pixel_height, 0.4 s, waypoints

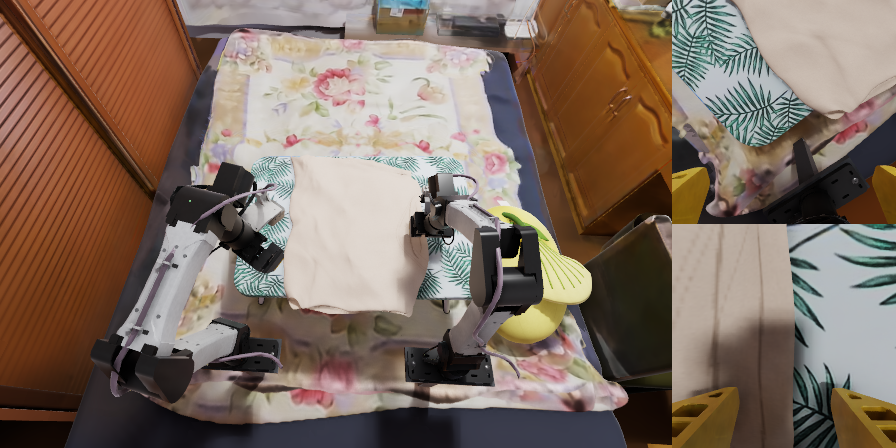R 262 889 488, 0 96 30, 100 0 -1, 51. L -174 696 340, 16 97 19, 79 -1 -62, 93. Camera 1198, 0 87 50, 100 0 0

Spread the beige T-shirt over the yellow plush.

R426233296500500500497 L256247503500500500501
